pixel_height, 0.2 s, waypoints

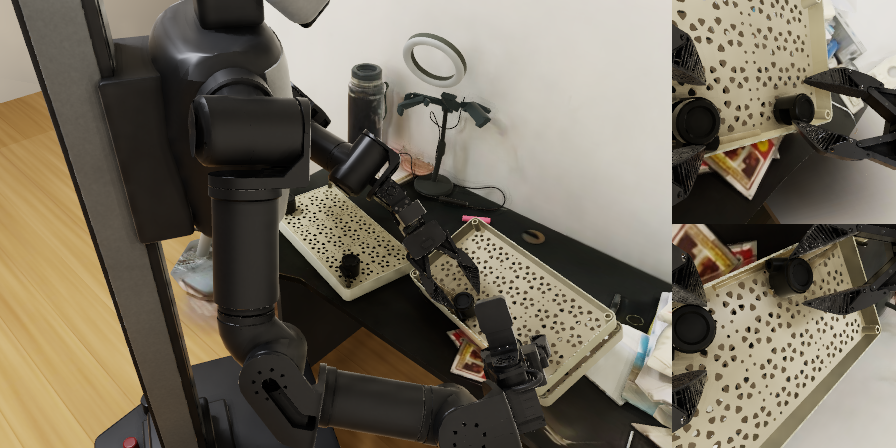R 319 788 676, 29 51 81, 90 -43 -5, 54. L 253 798 799, 56 56 -62, -82 46 -33, 50. Camera 886, 0 61 79, 100 0 0

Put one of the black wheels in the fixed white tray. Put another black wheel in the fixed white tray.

R514342105501500502501 L464296096500500500501
